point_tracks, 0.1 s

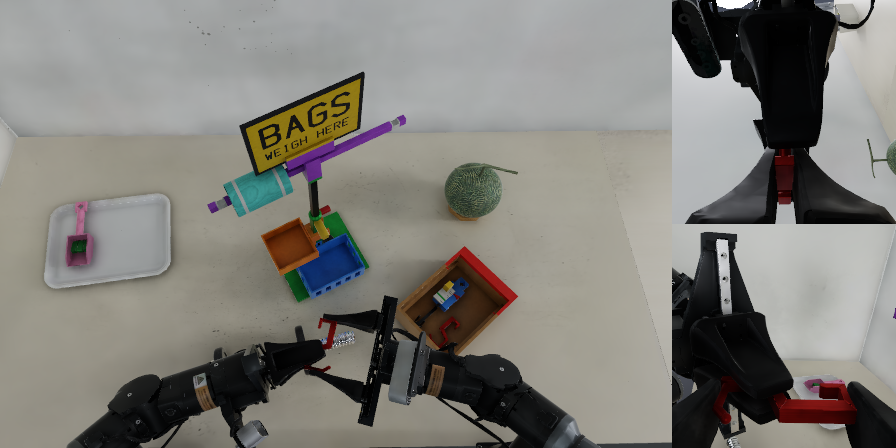R -12 162 686, -97 -21 11, 23 -92 32, 68. L -30 169 682, 95 -30 8, 2 34 94, 8. Camera 1046, 0 -43 -90
0: (416.3, 368.1, 0.673)
1: (318.6, 379.9, 0.672)
2: (334.5, 314.1, 0.699)
10: (225.2, 381.6, 0.672)
11: (314.1, 353.1, 0.695)
12: (312.7, 350.9, 0.669)

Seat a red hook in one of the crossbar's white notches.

0: (416.2, 368.1, 0.673)
1: (322.4, 364.1, 0.678)
2: (330.9, 328.7, 0.693)
10: (225.2, 381.6, 0.672)
11: (313.9, 352.7, 0.692)
12: (312.9, 351.1, 0.673)
